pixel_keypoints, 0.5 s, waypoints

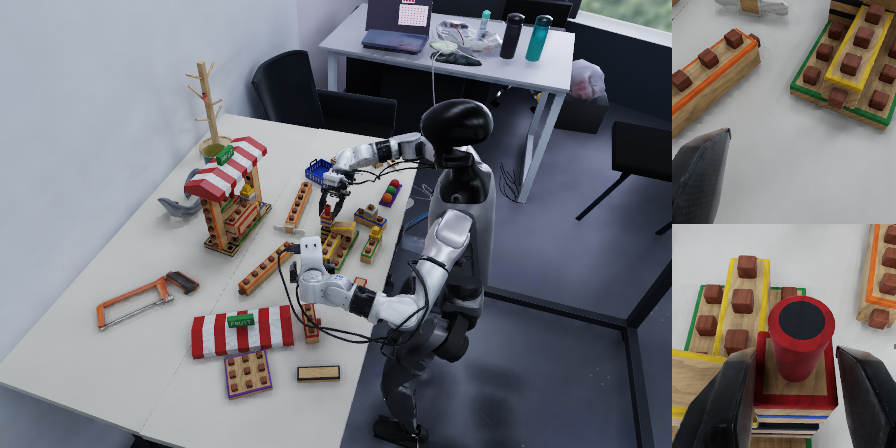R -23 -25 1290, -32 92 -23, -93 -26 26, 31. L -58 94 1134, -8 -23 97, 100 -5 7, 71. Camera 972, 0 -72 -70

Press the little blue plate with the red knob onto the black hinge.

R505432504498492505485487503 L478583500493555500459559500
